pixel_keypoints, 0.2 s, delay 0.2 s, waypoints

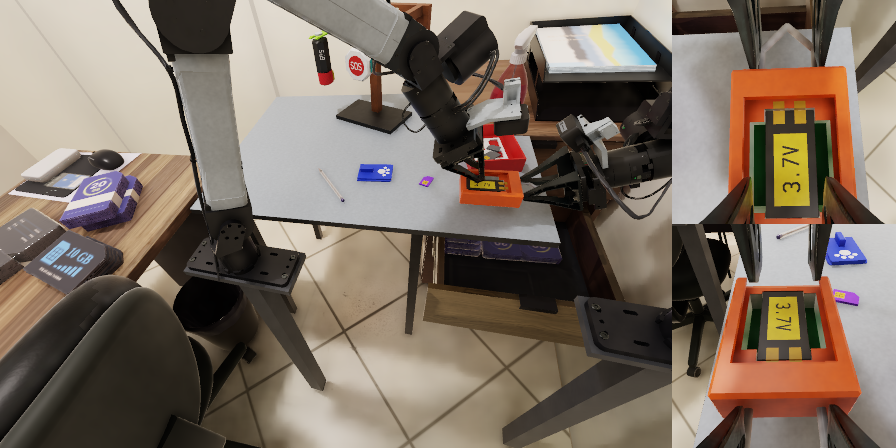R 334 -64 520, -82 19 54, 25 -73 63, 40. L 244 -96 522, 66 59 46, -27 76 -59, 34. Camera 438, -14 -67 -73

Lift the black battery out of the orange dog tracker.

R786414500694451525693439476 L604342501641437494640405502
